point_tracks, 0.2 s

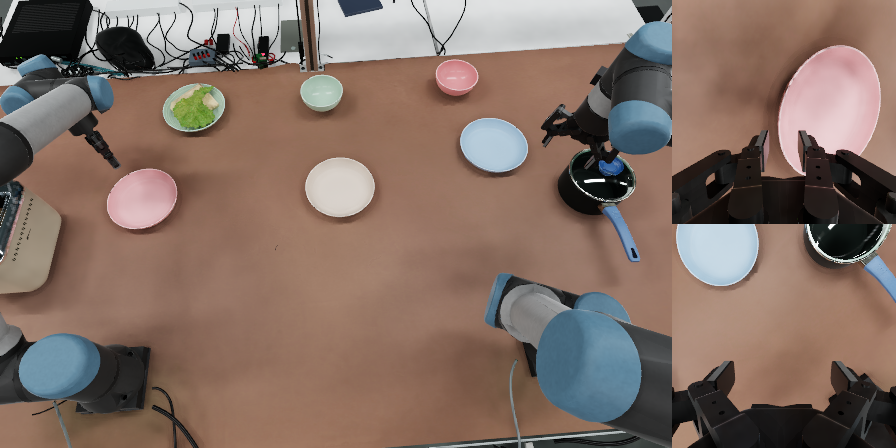R 486 -149 900, 1 42 91, 80 54 -26, 85. L -635 -180 1219, 33 71 63, 59 37 -72, 28. Camera 1077, -2 -45 -89
0: (598.3, 116.2, 0.791)
1: (544.0, 141.1, 0.914)
2: (591.0, 165.9, 0.886)
10: (83.3, 124.9, 1.143)
11: (114.6, 163.1, 1.201)
12: (111.1, 158.7, 1.236)

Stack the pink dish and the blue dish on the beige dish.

0: (596.5, 117.1, 0.796)
1: (542.9, 141.0, 0.919)
2: (589.0, 166.5, 0.891)
10: (84.3, 126.2, 1.146)
11: (115.5, 164.2, 1.204)
12: (112.0, 159.8, 1.238)
